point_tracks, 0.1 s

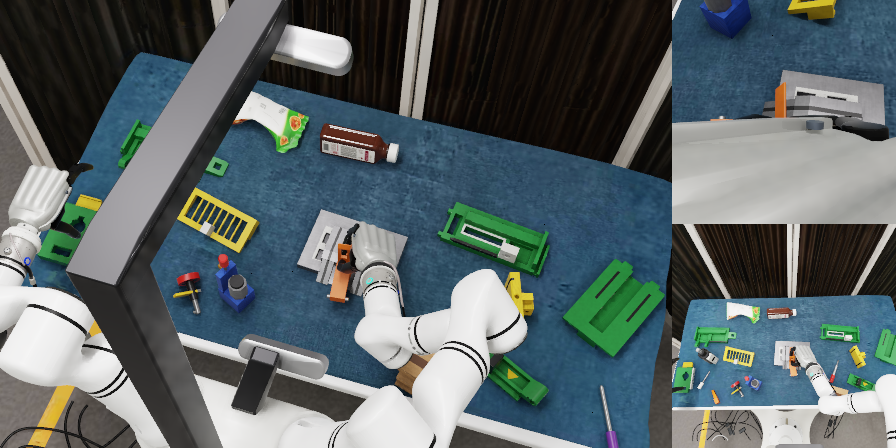R 10 65 1623, -69 24 68, 18 -85 49, 4, tips -13 87 134, -24 110 133, -27 81 80, -45 84 77, -63 89 72. L -449 -39 1547, 46 11 88, 18 -98 2, 103, tips 11 42 143, 22 165 138, 30 85 81, 49 88 78, 67 93 74. Camera 1502, 0 -50 -87
0: (388.9, 244.3, 1.541)
1: (340.3, 264.9, 1.617)
2: (342.7, 253.4, 1.629)
3: (-0.013, 0.087, 0.134)
4: (-0.024, 0.110, 0.133)
5: (-0.027, 0.081, 0.080)
6: (-0.045, 0.084, 0.077)
7: (-0.063, 0.089, 0.072)
10: (29.1, 192.2, 1.442)
11: (88.2, 167.4, 1.549)
12: (75.0, 235.9, 1.546)
13: (0.011, 0.042, 0.143)
14: (0.022, 0.165, 0.138)
15: (0.030, 0.085, 0.081)
16: (0.049, 0.088, 0.078)
17: (0.067, 0.093, 0.074)

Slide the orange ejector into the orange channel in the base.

0: (388.7, 243.8, 1.544)
1: (340.4, 263.4, 1.621)
2: (342.3, 254.0, 1.631)
3: (-0.013, 0.086, 0.135)
